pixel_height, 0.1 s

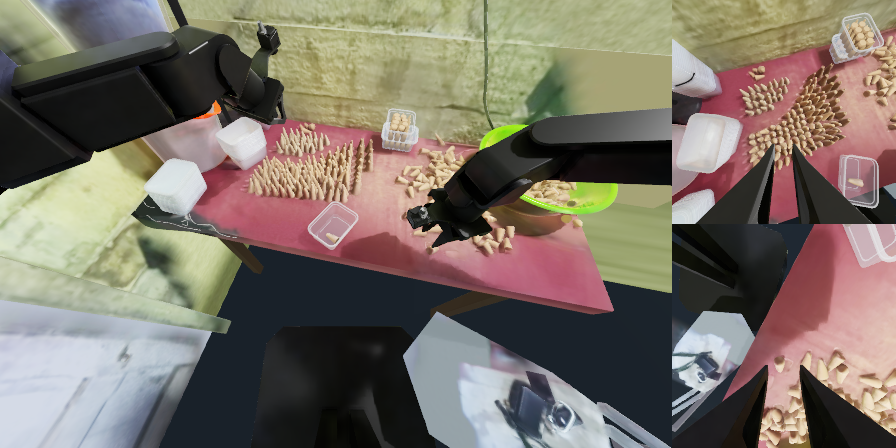R 198 389 202, -18 98 -7, -31 1 95, 35. L -122 273 425, 27 82 50, 88 0 -47, 19. Base. Camera 465, 0 86 51, 100 0 0

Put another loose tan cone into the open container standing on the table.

R442236075501493500501 L278117192500500500501
